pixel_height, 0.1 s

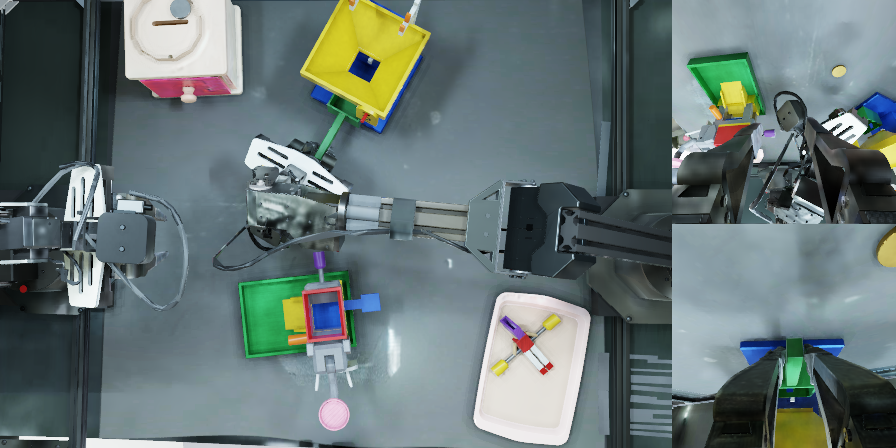R -46 819 150, 26 87 42, -86 2 50, 12. L -238 653 15, 49 87 1, 1 -1 100, 36. Camera 876, -3 100 5, 100 3 0

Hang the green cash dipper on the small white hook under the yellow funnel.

R326141064500499501488 L158236223500500500501
